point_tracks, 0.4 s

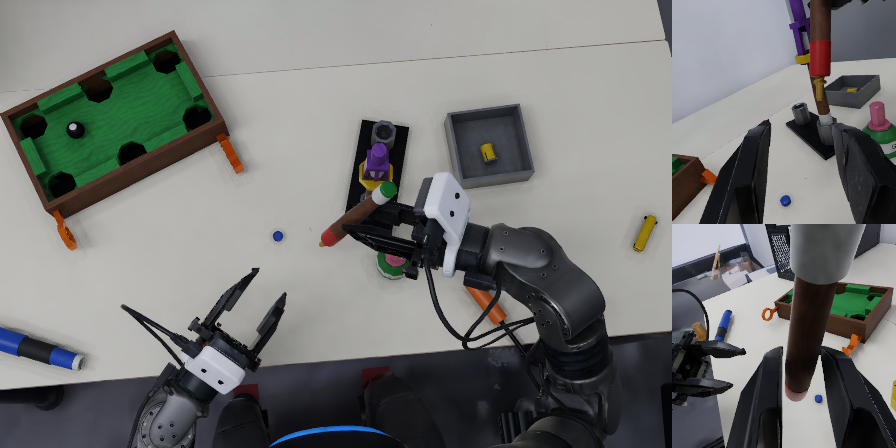R 22 -5 767, -94 -24 24, 33 -83 46, 17. L -77 72 817, 58 -80 14, 79 59 13, 36. Camera 946, 0 -26 -96
0: (473.7, 248.5, 0.739)
1: (351.8, 234.5, 0.759)
2: (363.2, 204.3, 0.776)
10: (197.6, 382.8, 0.800)
11: (285.2, 305.4, 0.821)
12: (243.7, 275.4, 0.813)

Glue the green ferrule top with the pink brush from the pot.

0: (524.2, 219.2, 0.714)
1: (401.7, 193.8, 0.747)
2: (408.8, 177.9, 0.755)
10: (223.1, 370.6, 0.816)
11: (315.8, 305.5, 0.843)
12: (278.6, 271.6, 0.843)
